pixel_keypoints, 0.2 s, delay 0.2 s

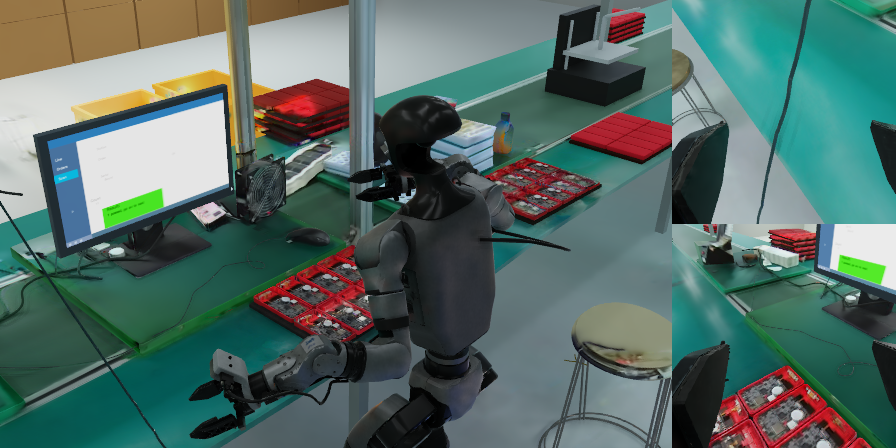R 44 -77 1631, -97 19 -12, -20 -45 87, 80. L -230 313 1262, -91 41 4, -18 -49 85, 80. Camera 958, 0 -88 -47

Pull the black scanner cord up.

R571428499522457498512429498 L422740503354755499357816499
